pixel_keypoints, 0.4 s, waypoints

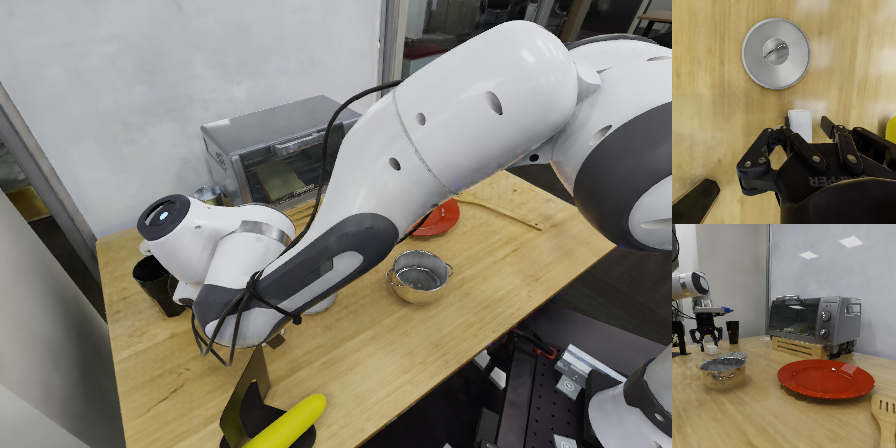R -126 208 664, 24 63 74, 60 50 -62, 58. Camera 615, 0 -76 -65

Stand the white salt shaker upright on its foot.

R384645489419637503440682499
